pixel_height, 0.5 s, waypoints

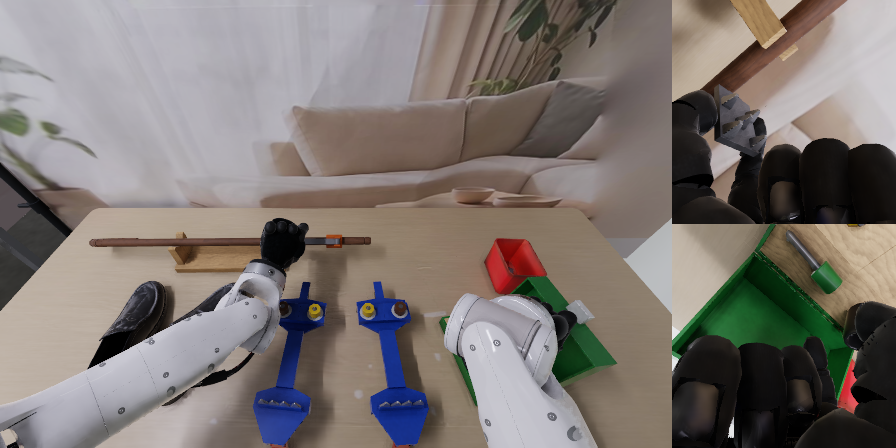R 319 522 214, -6 98 19, -96 0 -27, 32, tips -15 -128 203, 5 -171 205, -4 -124 120, -5 -129 104, 21 -117 96. L -101 512 443, 26 79 55, 0 -57 82, 30, tips -19 137 204, 3 170 193, -4 128 108, 4 136 94, 15 128 80. Camera 622, -1 72 70, 100 1 0

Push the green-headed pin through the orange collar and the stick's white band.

R514345082499507501499m500500500 L296241110500499500492t500500500i500500500l500500500
